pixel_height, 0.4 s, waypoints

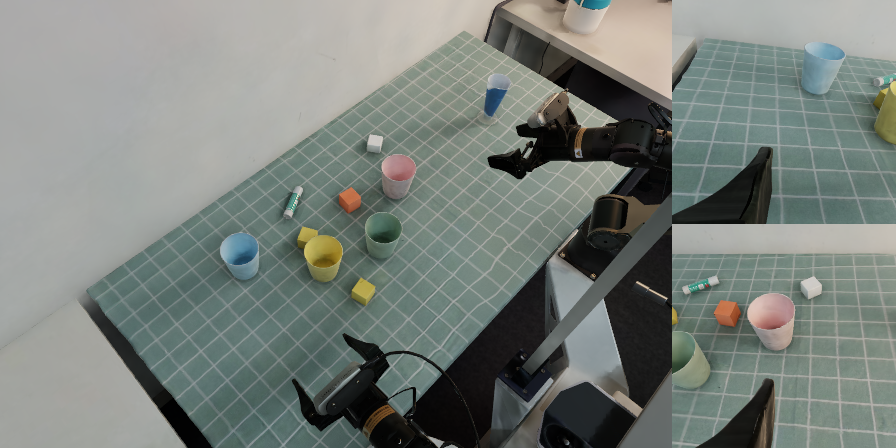R 333 765 668, -64 60 49, 64 6 76, 100. L -14 839 272, -58 33 74, 75 -15 65, 100. Camera 985, 0 84 54, 100 0 0

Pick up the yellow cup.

R451141238485501485500
